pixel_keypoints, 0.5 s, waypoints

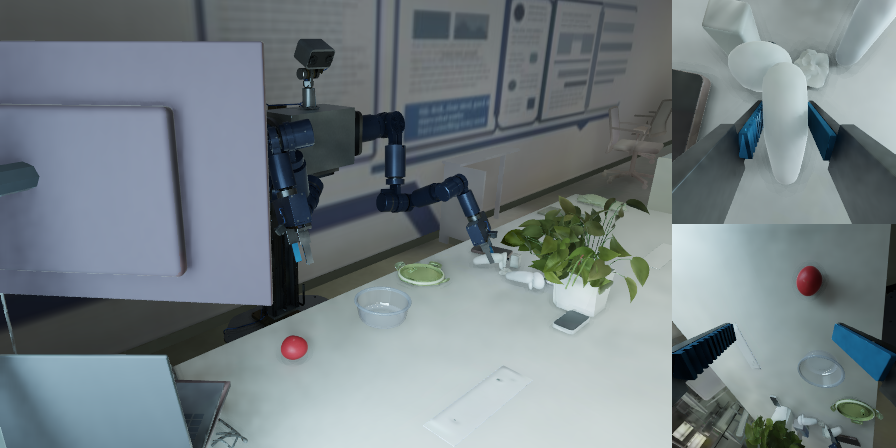R -83 85 1256, 24 97 6, -35 3 94, 92. L 571 124 1826, 42 90 13, -41 31 -86, 36. Base. Camera 783, 0 -94 -34

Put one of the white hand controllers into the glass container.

R456481500474551497461549503 L640479482651528480655522472 B500500500
